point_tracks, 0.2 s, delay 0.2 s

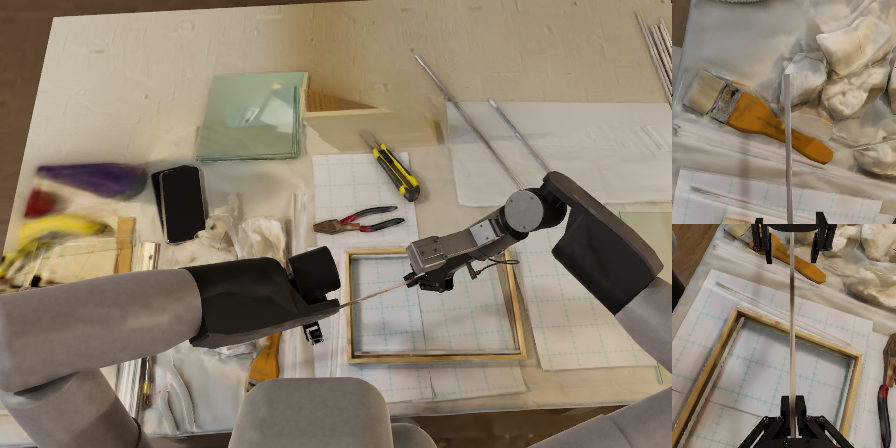R 130 96 979, -59 45 67, -34 -89 31, 5. L -49 162 970, -2 33 94, -34 -89 31, 52. Camera 1038, -1 -44 -90
0: (463.2, 250.4, 0.898)
1: (414.6, 286.7, 0.975)
2: (409.1, 273.3, 0.982)
10: (305.2, 304.8, 0.857)
11: (300.4, 299.4, 0.981)
12: (314.1, 338.9, 0.959)

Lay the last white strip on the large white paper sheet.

0: (463.1, 250.3, 0.898)
1: (414.0, 285.3, 0.975)
2: (409.5, 274.6, 0.982)
10: (303.6, 299.4, 0.826)
11: (298.3, 294.9, 0.950)
12: (313.1, 335.9, 0.928)
